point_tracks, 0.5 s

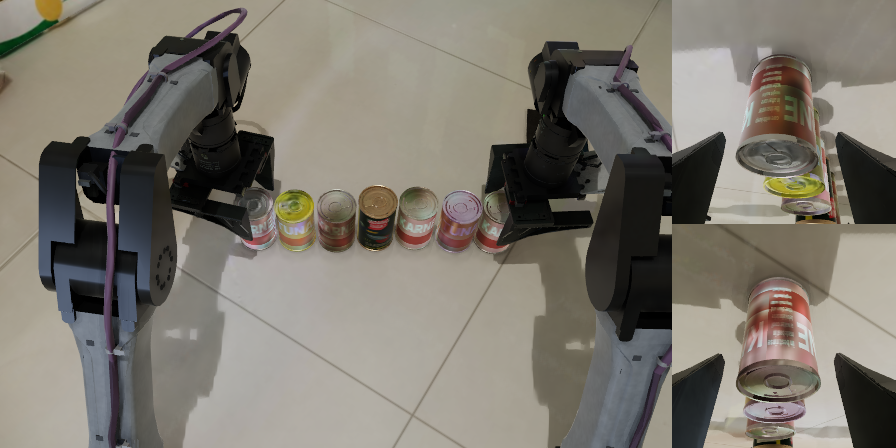R 225 -16 887, 0 56 83, 6 83 -56, 83. L -113 -22 888, 0 56 83, 27 -80 54, 84. Camera 806, 0 -54 -84
0: (523.6, 155.5, 0.787)
1: (494.9, 182.4, 0.916)
2: (509.9, 244.7, 0.858)
10: (242.1, 149.9, 0.788)
11: (265.5, 178.5, 0.916)
12: (239.7, 238.7, 0.860)

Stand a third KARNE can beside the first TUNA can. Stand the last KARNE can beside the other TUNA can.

0: (556.6, 115.3, 0.705)
1: (516.3, 147.8, 0.834)
2: (542.1, 215.5, 0.780)
10: (208.9, 112.7, 0.704)
11: (242.3, 147.8, 0.832)
12: (206.8, 212.0, 0.780)
